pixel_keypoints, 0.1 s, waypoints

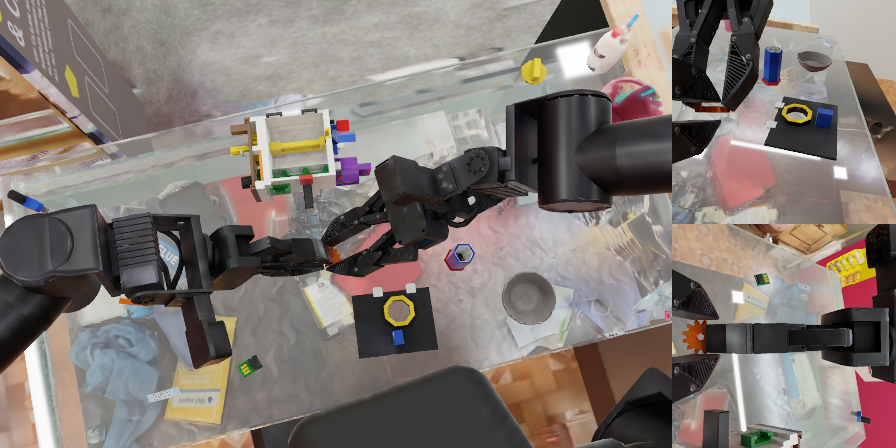R -2 41 898, -74 40 54, -24 -91 35, 32. L -24 46 898, 79 2 61, -56 42 71, 16. Camera 961, 0 -20 -98

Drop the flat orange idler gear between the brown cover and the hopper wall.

R568493500500556506496536494 L406553501480555494488547506
